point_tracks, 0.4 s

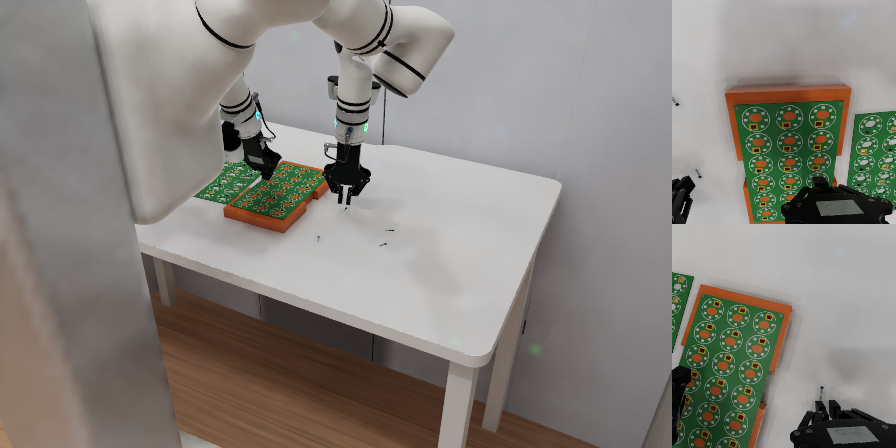R 17 -51 1199, -6 77 63, 99 14 -8, 10. L -140 -100 1250, 18 56 81, -90 -24 37, 1. Camera 642, 0 -84 -54
0: (349.5, 145.4, 1.123)
1: (337.3, 196.9, 1.200)
2: (352.5, 199.0, 1.198)
10: (249.7, 134.6, 1.153)
11: (262.7, 173.5, 1.254)
12: (271.6, 175.6, 1.246)

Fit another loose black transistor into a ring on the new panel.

0: (343.4, 145.4, 1.142)
1: (336.2, 200.0, 1.211)
2: (350.4, 202.4, 1.203)
10: (249.3, 135.2, 1.153)
11: (262.3, 174.2, 1.254)
12: (270.8, 176.2, 1.247)
